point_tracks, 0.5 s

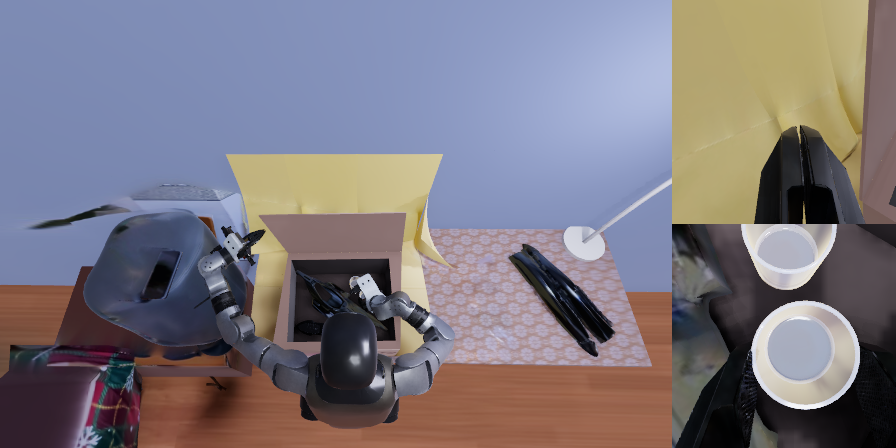R 102 242 1212, -20 0 98, 87 -46 18, 46. L -214 25 1053, 76 -54 36, 62 77 -15, 0. Camera 1219, -2 -47 -88
0: (377.9, 304.4, 1.095)
1: (358.2, 301.5, 1.207)
2: (375.1, 291.8, 1.218)
10: (226.3, 256.4, 1.010)
11: (264.2, 235.1, 1.052)
12: (260.1, 229.8, 1.055)

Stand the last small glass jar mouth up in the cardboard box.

0: (377.5, 303.6, 1.093)
1: (358.5, 299.7, 1.205)
2: (373.9, 291.0, 1.216)
10: (226.6, 256.0, 1.008)
11: (264.8, 234.9, 1.048)
12: (260.7, 229.4, 1.051)
